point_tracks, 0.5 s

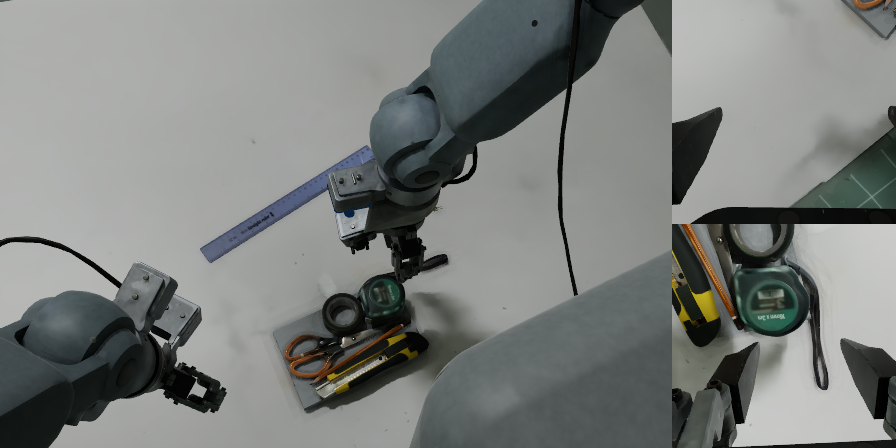R 81 51 1135, 0 48 88, -24 -85 46, 56. L -180 180 982, 12 26 96, 89 39 -21, 101. Camera 1124, 0 -47 -88
0: (401.9, 218.8, 1.029)
1: (403.2, 286.3, 1.117)
2: (388.2, 237.5, 1.152)
10: (148.6, 368.2, 0.867)
11: (227.1, 400.0, 0.969)
12: (139.3, 355.4, 0.995)

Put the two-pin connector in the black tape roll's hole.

0: (429.3, 172.1, 1.070)
1: (426.6, 232.6, 1.164)
2: (414.8, 202.3, 1.187)
10: (148.7, 368.3, 0.867)
11: (227.3, 400.2, 0.969)
12: (139.3, 355.3, 0.995)
